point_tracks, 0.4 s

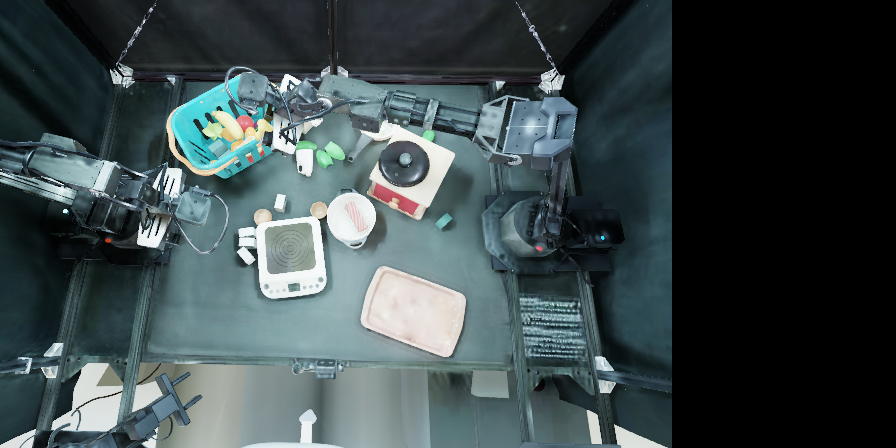R -150 -197 773, -65 6 76, -14 97 -19, 45. L -298 -1 758, 26 31 91, 19 -94 27, 63. Camera 876, -1 -27 -96
0: (297.0, 114.3, 0.682)
1: (267.6, 116.4, 0.779)
2: (262.0, 145.0, 0.767)
10: (149.9, 202.2, 0.648)
11: (197.7, 204.8, 0.769)
12: (186.0, 242.6, 0.747)

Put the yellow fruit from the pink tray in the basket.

0: (281.7, 92.5, 0.694)
1: (249.7, 100.8, 0.782)
2: (246.7, 109.2, 0.778)
10: (149.7, 202.1, 0.648)
11: (197.6, 204.7, 0.769)
12: (185.9, 242.5, 0.747)
